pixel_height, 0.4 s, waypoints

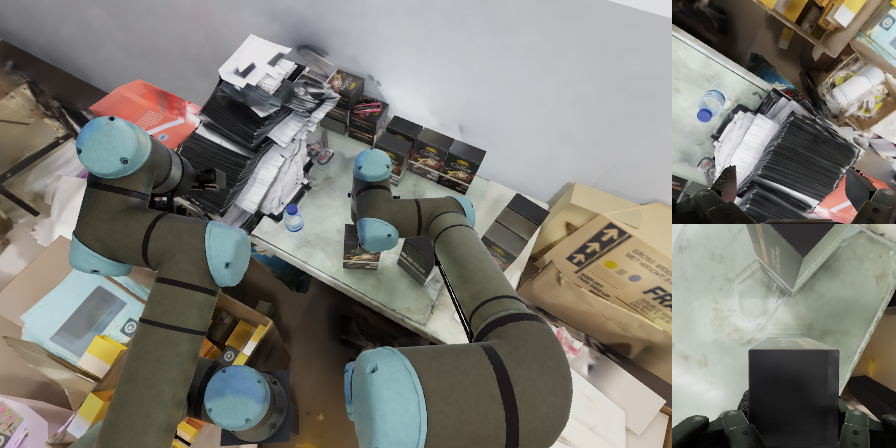R 74 909 486, 0 100 0, -6 0 -100, 60. L -284 632 457, -4 89 45, -100 -2 -7, 87. Camera 1041, 0 86 51, 100 0 0

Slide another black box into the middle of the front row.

R400201133500527500499 L194187409500500500501
